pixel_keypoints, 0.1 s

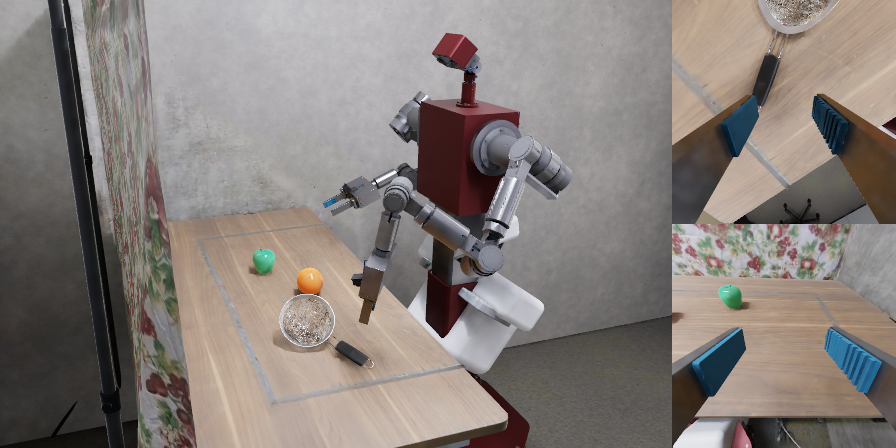R -17 -58 2250, -87 46 -16, -34 -35 87, 74. L 76 211 1535, -18 87 46, 28 -40 87, 51. Camera 844, 0 -94 -34

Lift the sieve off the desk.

R524453500500482500491469500 L530577497526624501511647501
